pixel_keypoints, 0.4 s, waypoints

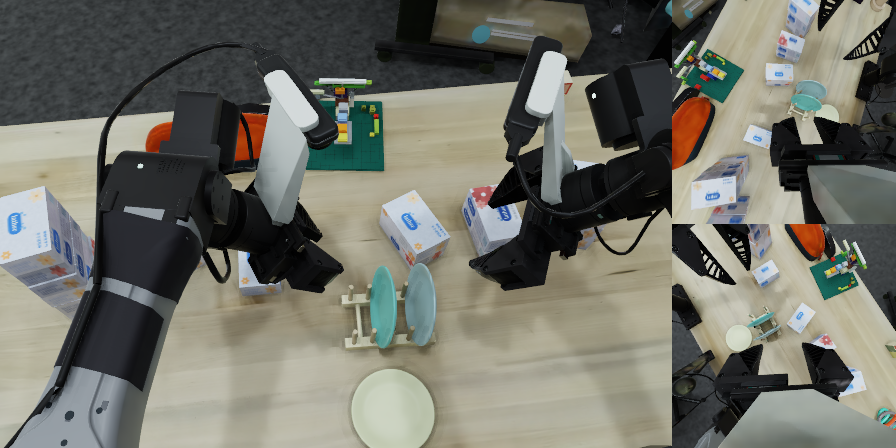R 177 5 631, -56 23 80, 38 -78 49, 85. L -13 25 626, 60 20 77, 46 70 -54, 43. Camera 768, 0 -49 -87

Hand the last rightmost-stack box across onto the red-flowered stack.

R700435515620569480602458480 L446454474527542462520477457
